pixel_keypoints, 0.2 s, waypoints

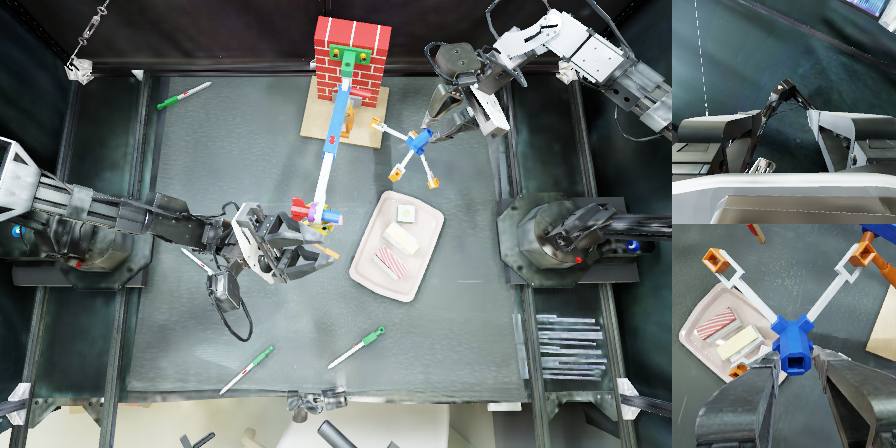R 159 -154 673, -61 47 64, -29 -88 37, 20. L -19 36 568, 90 11 -42, 25 66 71, 39. Camera 877, 1 -23 -97

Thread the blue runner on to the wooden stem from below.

R651302462590388453585374444 L430533491505568484492529476
